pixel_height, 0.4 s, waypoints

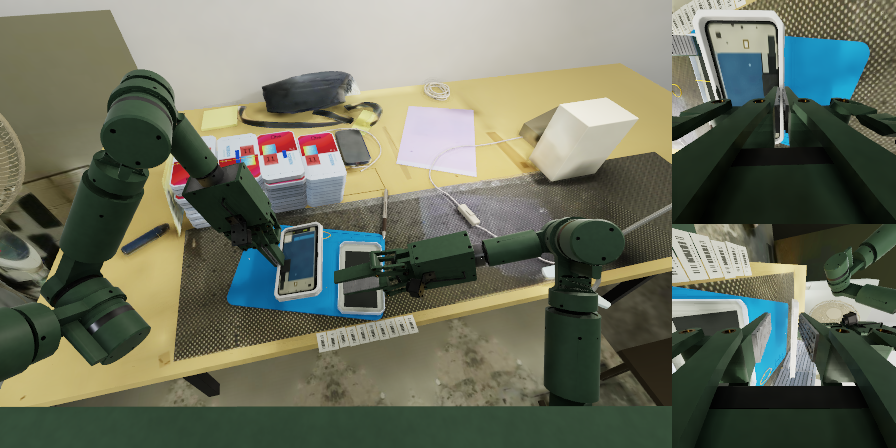R 20 507 285, -93 37 -1, -37 -93 0, 35. L -114 516 343, 29 96 0, -96 29 -2, 3. Base. Head 0 50. Camera 588, 0 77 64, 100 0 0

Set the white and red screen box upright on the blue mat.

R334287085500499509502 L277257072500500500497 B500500500 E500500
